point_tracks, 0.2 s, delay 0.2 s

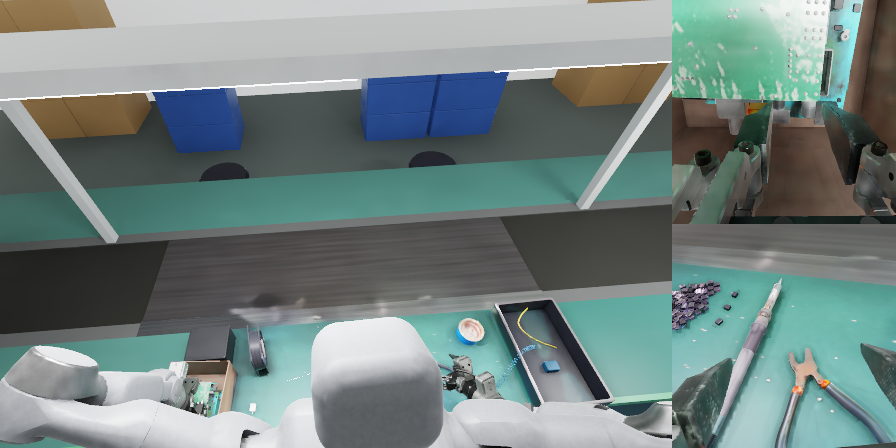R 327 438 1107, -32 -14 94, 91 -31 26, 87. L -414 584 1049, 3 64 77, 100 -2 -2, 33. Camera 1228, -2 -69 -73
0: (463.3, 382.2, 0.995)
1: (424.3, 367.9, 1.093)
2: (452.1, 353.9, 1.121)
10: (184.9, 408.0, 0.956)
11: (208.1, 416.8, 1.048)
12: (190.6, 417.0, 1.049)

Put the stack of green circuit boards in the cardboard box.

0: (463.2, 382.1, 0.995)
1: (424.0, 367.9, 1.093)
2: (452.3, 353.8, 1.121)
10: (184.6, 407.3, 0.957)
11: (209.9, 416.0, 1.049)
12: (187.5, 416.3, 1.050)
